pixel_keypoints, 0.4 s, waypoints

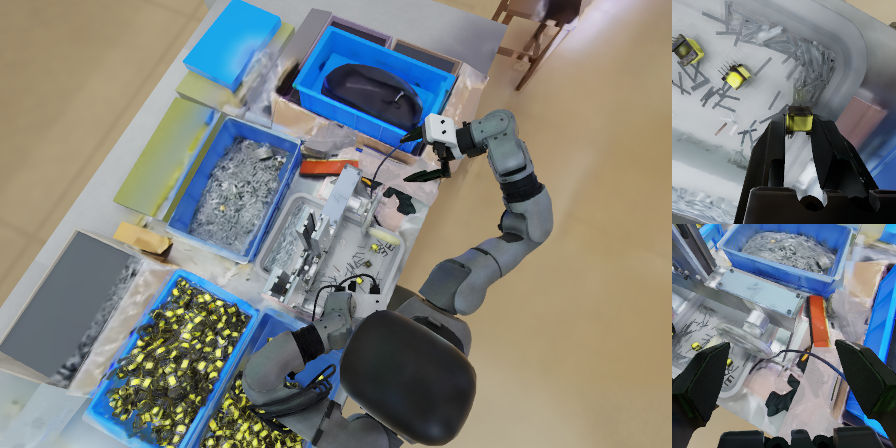R 146 -134 649, -81 18 56, -2 -96 29, 82. L 32 194 777, 16 20 97, -4 98 -20, 18. Camera 853, 0 -27 -96

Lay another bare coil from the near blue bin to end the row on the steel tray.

R631374500 L510615521515622519515603517
